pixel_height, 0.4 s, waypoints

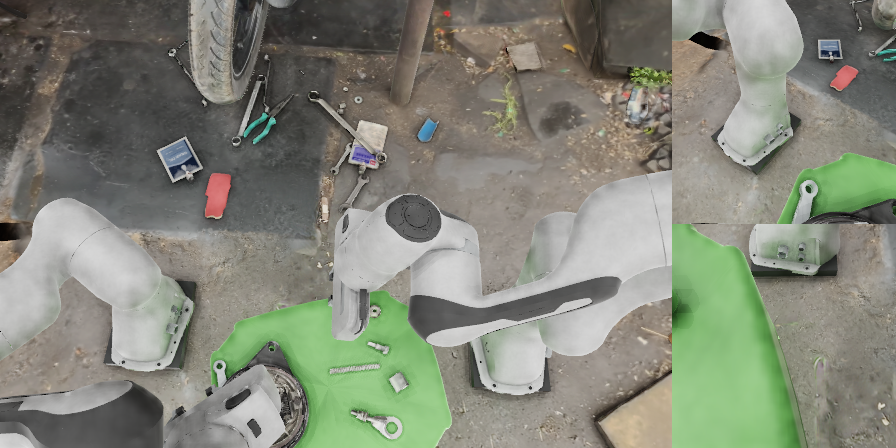R 13 842 267, -34 94 -3, 3 5 100, 31. L -173 722 65, -32 82 48, 83 0 56, 35. Camera 1187, 2 91 42, 100 -2 0

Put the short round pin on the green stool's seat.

R338221319492524492501 L197405465500500500499
